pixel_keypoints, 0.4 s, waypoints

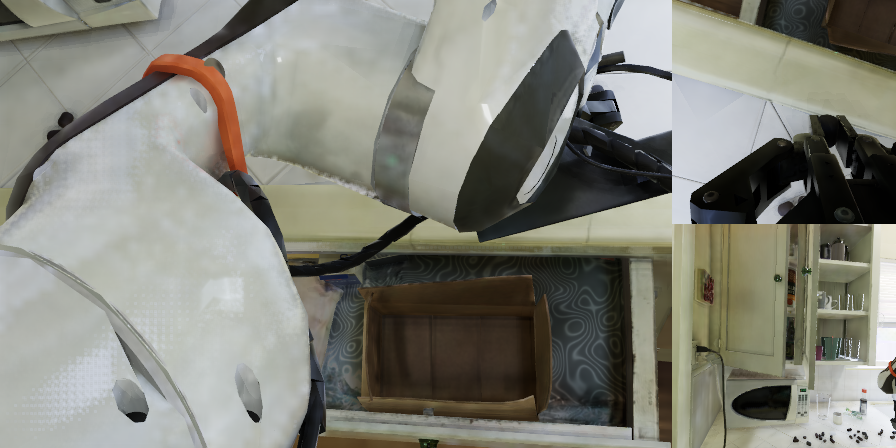R 166 -45 682, 26 30 92, -95 26 19, 16. Camera 711, -26 -30 -92

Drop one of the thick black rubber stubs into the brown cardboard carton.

R597572555628620548606629544
